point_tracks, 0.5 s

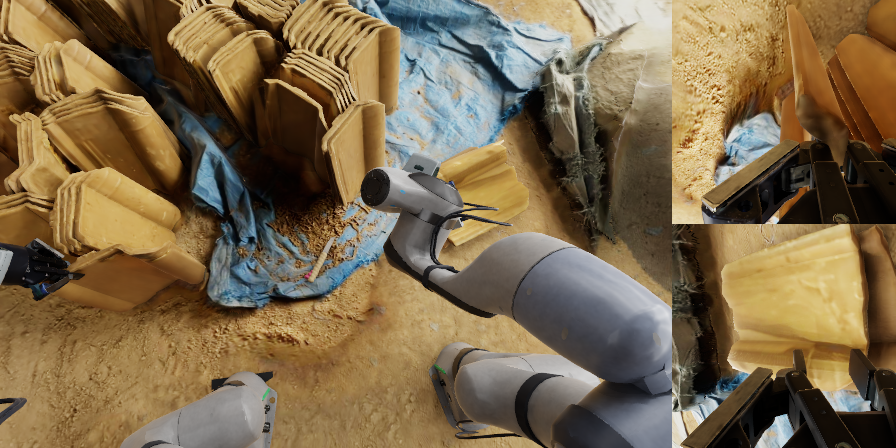R 273 -62 872, 60 1 80, -76 34 56, 40. L -564 106 719, 26 25 93, -50 -79 35, 10. Camera 1015, 0 -30 -95
0: (422.4, 196.8, 0.776)
1: (450.9, 196.0, 0.855)
2: (429.8, 204.7, 0.888)
10: (11.1, 265.4, 0.608)
11: (74.3, 267.3, 0.725)
12: (77.4, 278.9, 0.714)

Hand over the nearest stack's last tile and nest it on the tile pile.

0: (455.9, 162.2, 0.630)
1: (473.5, 190.9, 0.721)
2: (444.9, 188.3, 0.747)
10: (58.3, 246.0, 0.566)
11: (105.3, 255.5, 0.683)
12: (108.6, 263.7, 0.678)
